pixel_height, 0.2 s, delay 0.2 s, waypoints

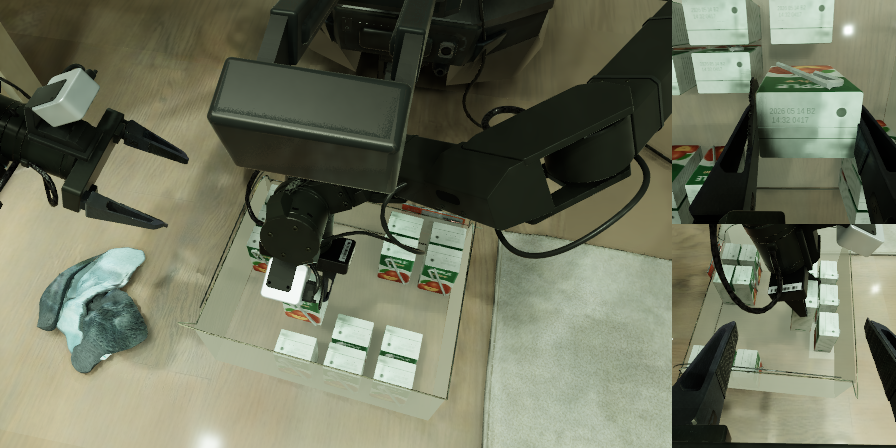R -183 447 315, 90 41 -17, -19 0 -98, 80. L -39 605 271, -7 95 -31, -96 1 27, 50. Camera 768, 0 86 52, 100 0 0

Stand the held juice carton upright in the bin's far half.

R163188320500500500501 L304312088500500501485
